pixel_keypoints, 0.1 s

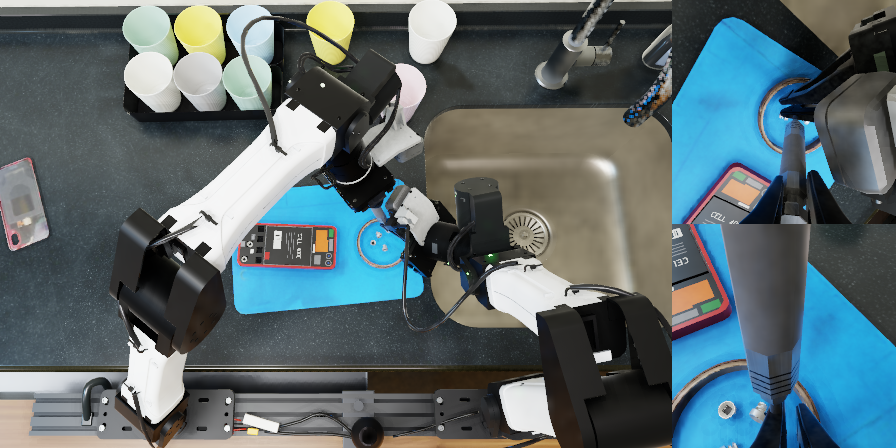R 85 8 884, -68 -17 71, 47 -85 24, 8. L 50 -36 796, 31 41 86, 52 68 -52, 14. Camera 887, -1 -26 -96

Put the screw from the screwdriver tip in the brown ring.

R615530500550517501556498499 L503396457535463470527448461
